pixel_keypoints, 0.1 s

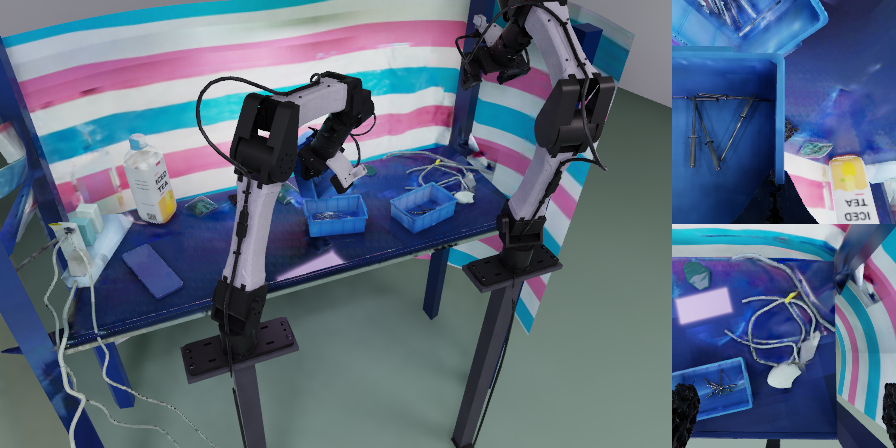R 331 -320 1235, -21 37 90, 93 -22 30, 94. L -67 -109 1228, -43 54 73, -50 53 -69, 2. Camera 842, 1 -78 -63

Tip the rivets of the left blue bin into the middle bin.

L494375501469427503472422500
